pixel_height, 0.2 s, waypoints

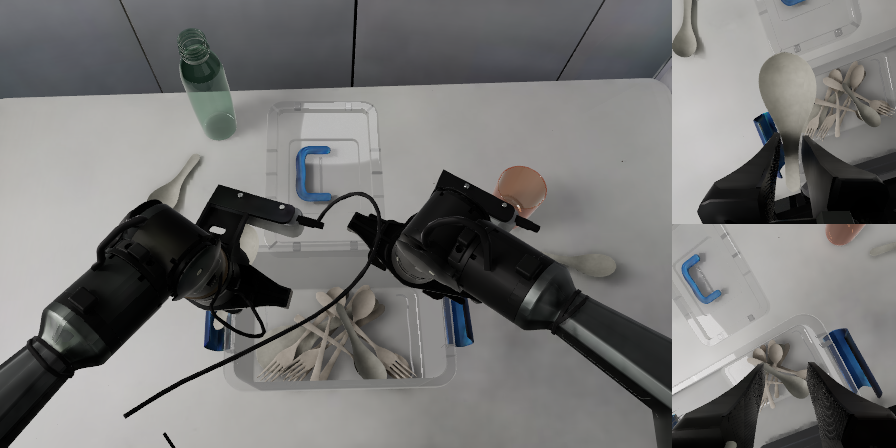R 88 649 232, -1 97 23, 86 12 -49, 41. L -124 641 199, 4 99 16, 97 0 -25, 18. Camera 834, 0 92 40, 100 0 0

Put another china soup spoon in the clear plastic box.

R458246195491539514501 L282309173499486500482
